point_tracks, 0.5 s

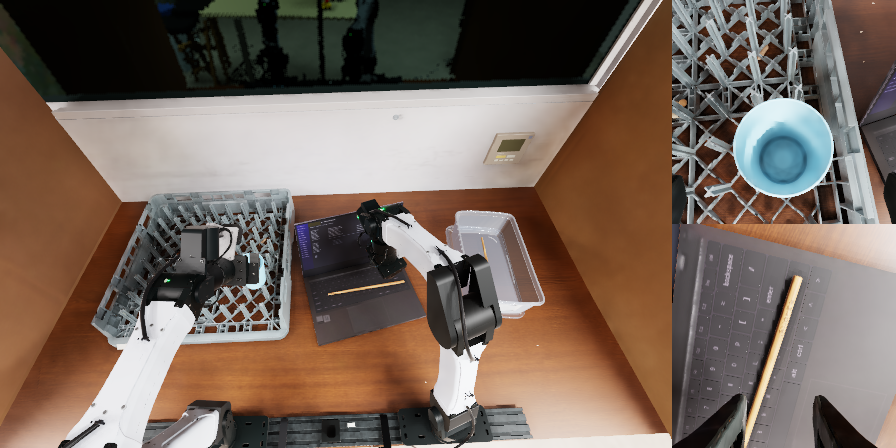R 145 131 844, 20 55 81, 46 68 -57, 33. L -235 93 728, 7 -6 100, 100 2 -7, 92. Camera 852, -2 -62 -78
0: (385.0, 250.2, 0.746)
1: (382.6, 263.7, 0.859)
2: (393.2, 278.1, 0.828)
10: (215.8, 273.4, 0.608)
11: (261.6, 263.0, 0.724)
12: (216.4, 261.8, 0.731)

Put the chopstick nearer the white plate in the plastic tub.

0: (360.5, 262.6, 0.803)
1: (365.7, 271.9, 0.916)
2: (370.1, 289.5, 0.881)
10: (215.8, 273.4, 0.608)
11: (261.8, 263.0, 0.724)
12: (216.3, 261.6, 0.731)
